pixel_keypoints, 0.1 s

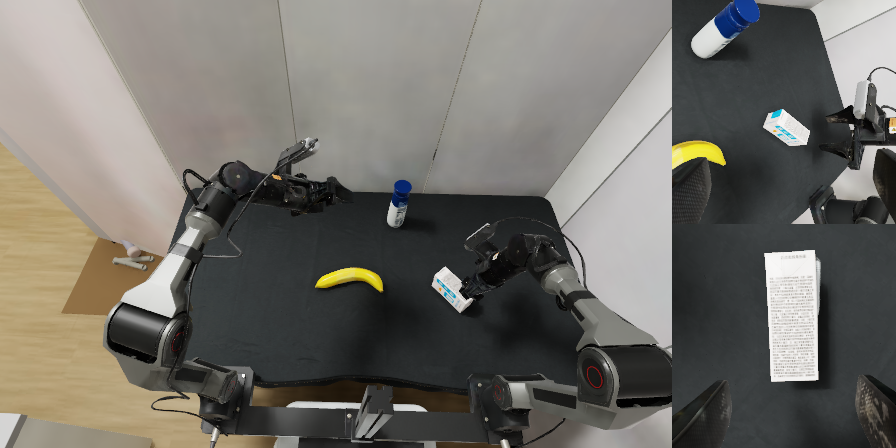R 334 143 871, -13 43 89, 79 -50 35, 67. L -6 -47 747, 77 11 63, 64 -15 -76, 91. Camera 940, -1 -56 -83

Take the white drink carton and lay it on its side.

R665564498625605498651573500 L447452500516457497480474503
